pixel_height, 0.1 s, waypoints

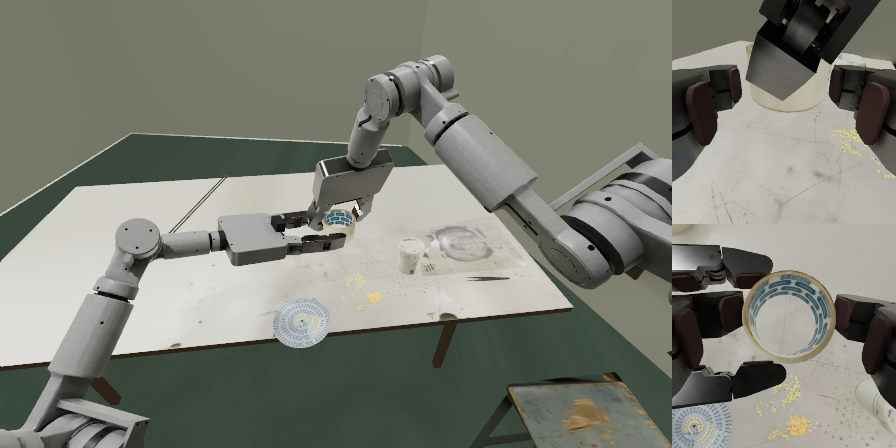R -5 534 697, -16 87 47, 95 0 32, 84. L -19 548 680, 84 26 47, 49 0 -87, 102. Base. Camera 660, 0 62 79, 100 1 0

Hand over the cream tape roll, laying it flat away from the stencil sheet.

R335221125500501500492 L331228110500500501500 B500500500
